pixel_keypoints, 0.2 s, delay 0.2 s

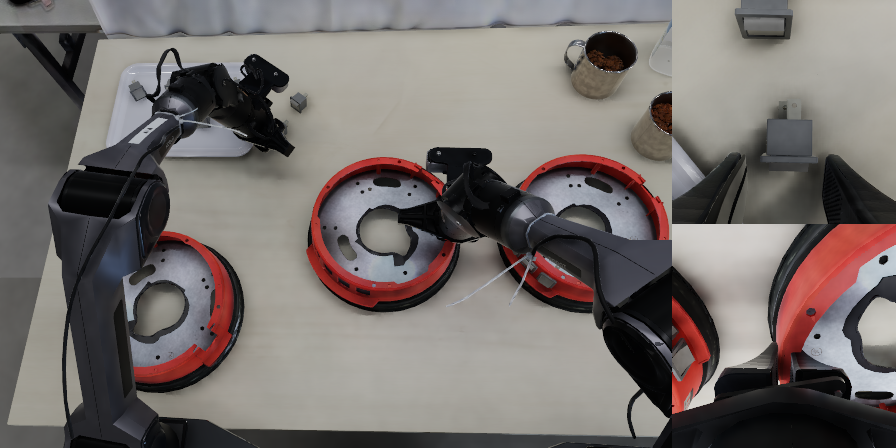R 173 3 845, 10 14 98, -99 -5 11, 8. L -111 -153 974, 29 12 95, 74 60 -30, 39. Camera 853, -7 -38 -92

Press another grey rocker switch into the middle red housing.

R627487512625509510611507509 L403333500444376502425355498
